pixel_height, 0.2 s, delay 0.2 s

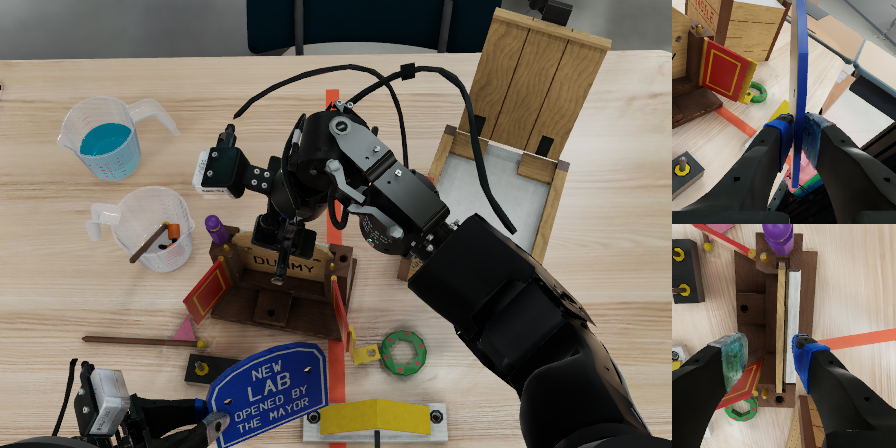R -68 696 320, -34 94 6, 15 0 99, 28. L -107 687 123, 90 18 40, 43 -39 -81, 5. Camera 865, 0 90 43, 100 0 0

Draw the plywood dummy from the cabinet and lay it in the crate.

R274230168500502499501 L222415178500500500495
